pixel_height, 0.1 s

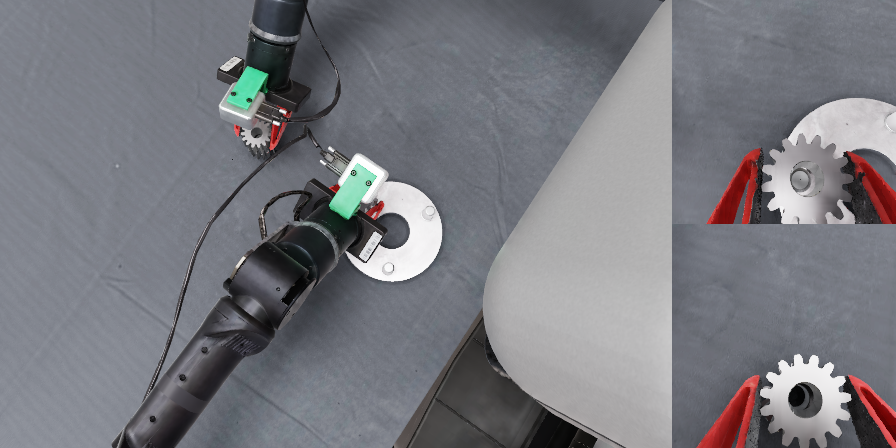R -103 738 277, -25 77 -58, -92 0 39, 42. L 33 727 182, 41 72 56, 81 -1 -58, 42. Camera 784, 0 98 20, 100 0 0

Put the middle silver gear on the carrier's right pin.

R259131046500500500491 L361199057500500499482
